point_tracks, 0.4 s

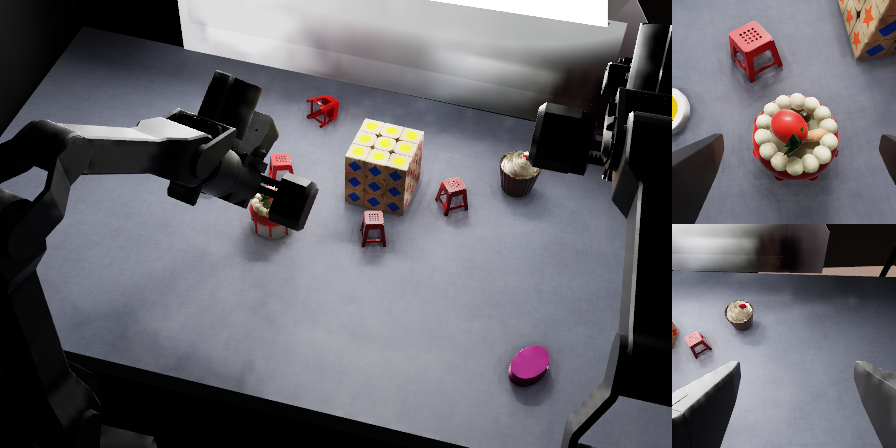R 292 -71 857, 22 -9 97, 96 21 -19, 61. L -93 -39 1104, 30 14 94, 88 34 -34, 86. Camera 840, 0 -70 -72
0: (640.6, 154.9, 0.740)
1: (584.2, 145.6, 0.865)
2: (666.5, 161.4, 0.849)
10: (225.1, 175.6, 0.991)
11: (299.6, 207.2, 1.086)
12: (230.4, 180.6, 1.122)

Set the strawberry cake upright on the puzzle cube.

0: (640.6, 154.8, 0.740)
1: (584.2, 145.5, 0.865)
2: (666.5, 161.3, 0.849)
10: (229.0, 182.3, 1.006)
11: (302.1, 212.9, 1.102)
12: (233.8, 186.4, 1.137)
